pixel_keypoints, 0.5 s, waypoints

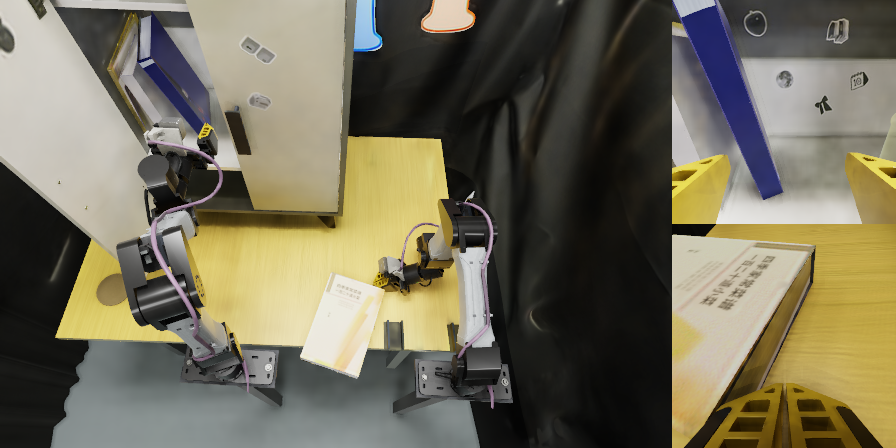R 124 176 1202, -88 29 38, -5 -85 52, 2. L -330 -215 903, 7 -91 41, 100 5 -6, 76. Camera 1160, 2 -47 -88

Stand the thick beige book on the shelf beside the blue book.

R580579487543602485542588489 L332459487374406511337397514
